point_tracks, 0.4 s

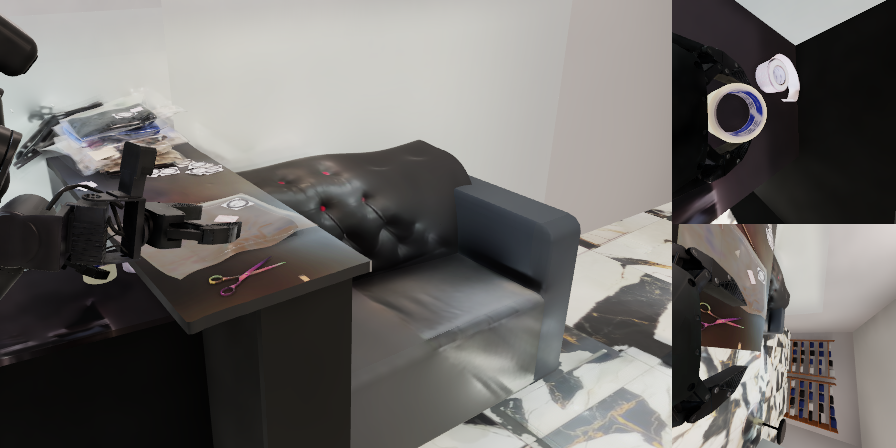R -186 -6 1116, 67 -5 74, 73 28 -63, 103. L -657 132 1872, 74 37 56, 46 33 -82, 91. Camera 944, 0 -91 -41
0: (167.2, 223.7, 1.027)
1: (205.8, 211.0, 1.155)
2: (250.4, 230.6, 1.077)
10: (66.6, 255.8, 1.804)
11: (110.6, 277.6, 1.826)
12: (104.1, 262.6, 1.917)

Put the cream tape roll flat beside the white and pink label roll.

10: (86.1, 257.1, 1.848)
11: (128.2, 277.6, 1.880)
12: (121.7, 264.4, 1.956)
